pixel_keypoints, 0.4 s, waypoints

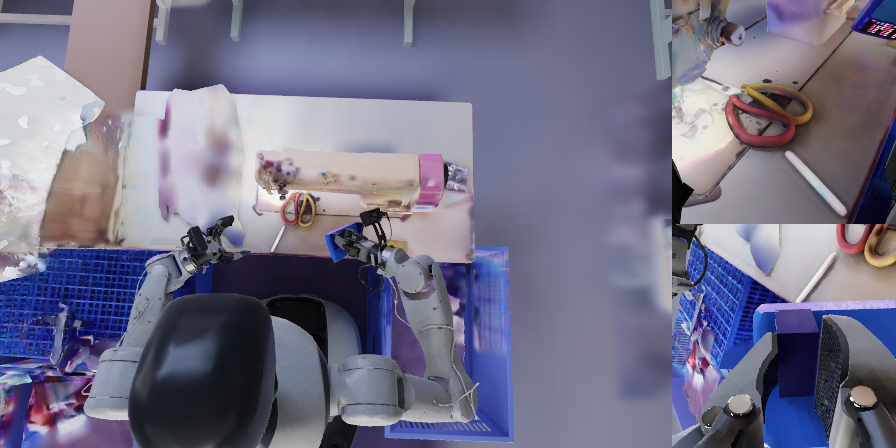R 9 40 1065, -80 -34 50, 58 -20 79, 19. L -273 30 1092, 88 -47 6, 47 87 -17, 100. Camera 1245, 0 -14 -99

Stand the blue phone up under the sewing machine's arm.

R511534486472508474475508463 L390536523432546506422491501
